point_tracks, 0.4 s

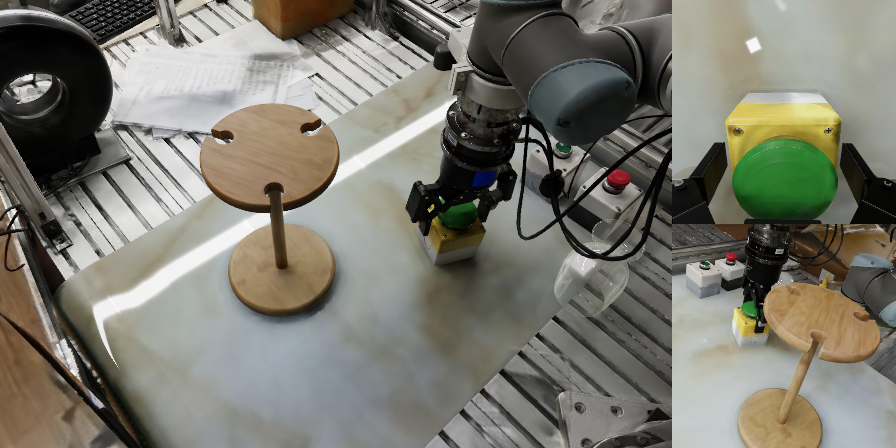R 171 1 842, -2 60 80, 95 -22 20, 87. Camera 718, 2 -60 -80
0: (469.3, 169.4, 0.747)
1: (418.8, 233.0, 0.832)
2: (485.1, 216.8, 0.853)

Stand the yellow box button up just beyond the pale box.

0: (471.7, 161.7, 0.735)
1: (438.1, 222.8, 0.826)
2: (470.4, 214.9, 0.836)
